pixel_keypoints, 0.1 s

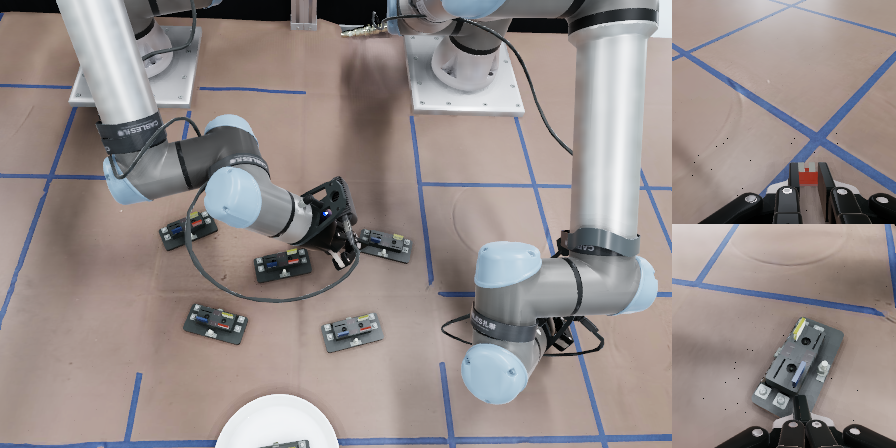R 44 37 881, 62 25 74, 23 85 -48, 0. L 370 138 849, 58 -16 80, 66 67 -34, 16. Camera 798, 6 -50 -86

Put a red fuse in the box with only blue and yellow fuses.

R482507500523521502525539499 L698641477717618486708606480
